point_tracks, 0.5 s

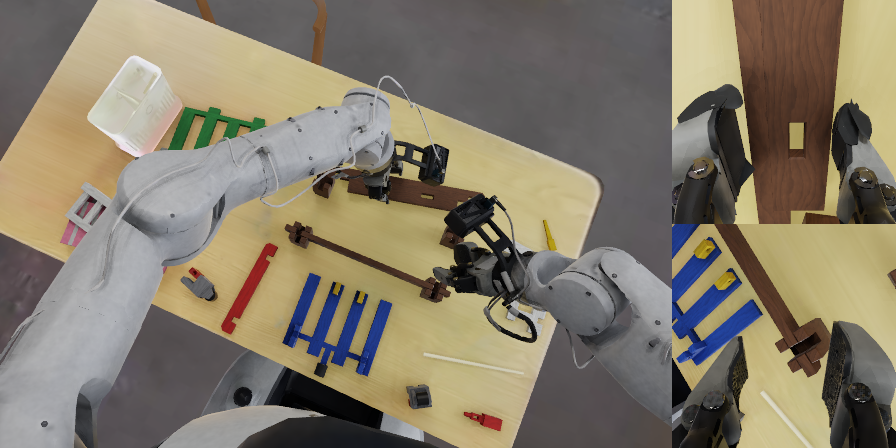R 185 69 777, -53 -5 84, 78 -42 47, 46. L 99 -77 939, 26 28 92, -20 95 -24, 48. Camera 920, 0 -24 -97
0: (509.4, 276.3, 0.676)
1: (434.3, 275.2, 0.762)
2: (461.1, 256.8, 0.793)
10: (374.9, 160.9, 0.828)
11: (382.8, 201.6, 0.930)
12: (388.8, 169.7, 0.947)

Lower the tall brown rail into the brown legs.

0: (509.4, 276.2, 0.676)
1: (434.2, 275.3, 0.762)
2: (461.2, 256.8, 0.793)
10: (377.2, 150.1, 0.792)
11: (386.4, 183.8, 0.899)
12: (389.5, 171.6, 0.905)
